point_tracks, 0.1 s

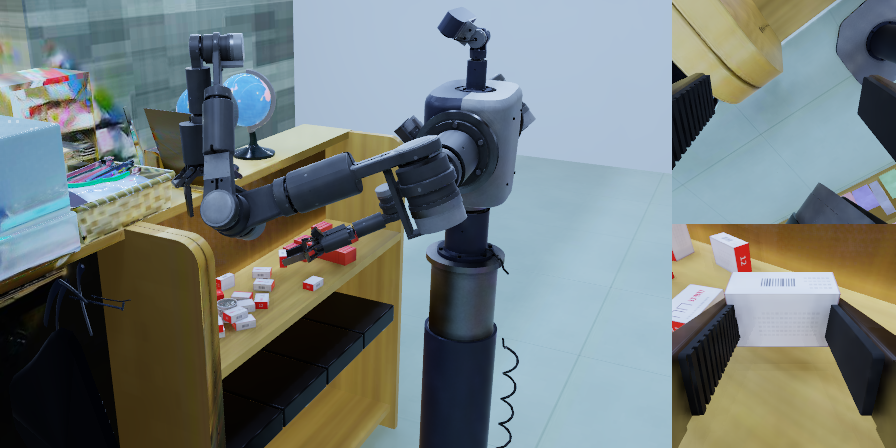R -143 98 2147, -93 37 2, -11 -34 93, 45. L -263 -24 1560, 2 94 34, 90 -17 40, 74. Camera 883, 0 -94 -34
0: (325.1, 242.7, 2.144)
1: (286.9, 262.5, 2.116)
2: (285.7, 253.9, 2.177)
10: (205.3, 156.7, 1.520)
11: (231.8, 208.9, 1.579)
12: (188.0, 216.1, 1.542)

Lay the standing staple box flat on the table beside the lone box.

0: (329.9, 234.9, 2.144)
1: (297.9, 263.2, 2.122)
2: (294.7, 256.0, 2.172)
10: (205.3, 156.6, 1.520)
11: (231.8, 208.9, 1.579)
12: (188.0, 216.1, 1.542)
